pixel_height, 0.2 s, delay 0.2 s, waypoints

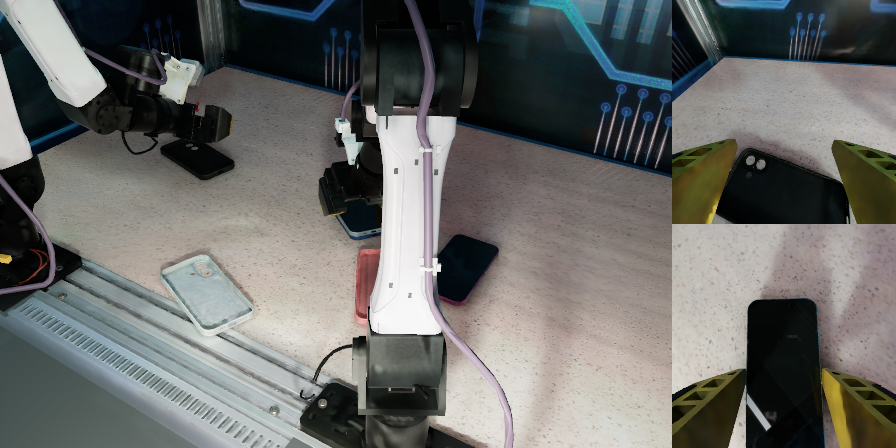R 37 534 824, -18 86 48, 94 1 33, 71. L -237 486 1032, 44 41 79, 88 -4 -47, 93. Camera 556, 0 57 82, 100 -1 0

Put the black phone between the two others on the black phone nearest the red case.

R358207019499499499522 L203119071
